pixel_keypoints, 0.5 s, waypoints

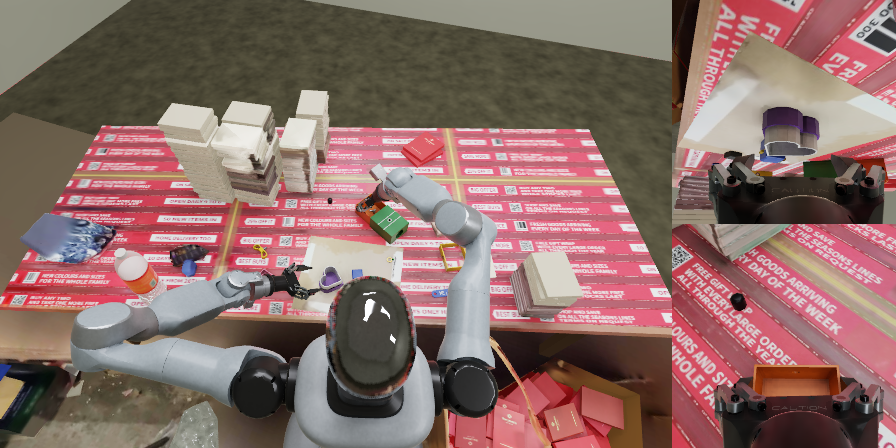R 114 -77 1460, -31 19 93, 75 -56 36, 86. L -66 182 1240, 79 -2 62, -42 -74 52, 85. Camera 1192, -2 -56 -83

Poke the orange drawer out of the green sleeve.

R536452510518471514530457504 L449587500473560502488603498
